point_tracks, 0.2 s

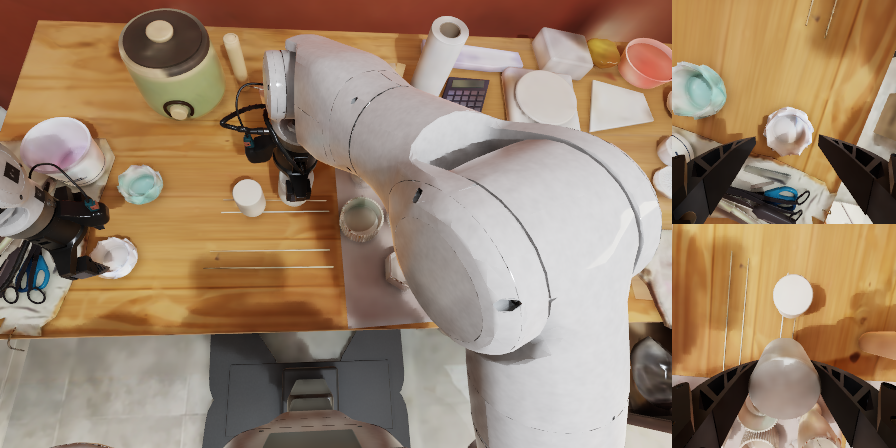R -76 -80 657, -19 35 92, -16 -93 33, 59. L -427 41 634, -2 33 94, 29 90 -31, 88. Camera 721, 7 -34 -94
0: (301.6, 145.5, 0.547)
1: (298.1, 200.5, 0.644)
2: (292.8, 162.8, 0.670)
10: (50.3, 224.4, 0.521)
11: (102.4, 274.7, 0.617)
12: (97.6, 219.7, 0.651)

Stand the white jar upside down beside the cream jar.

0: (295.3, 159.6, 0.588)
1: (300.5, 203.4, 0.692)
2: (295.6, 177.2, 0.710)
10: (53.4, 229.3, 0.527)
11: (100.5, 278.9, 0.623)
12: (96.1, 223.7, 0.656)
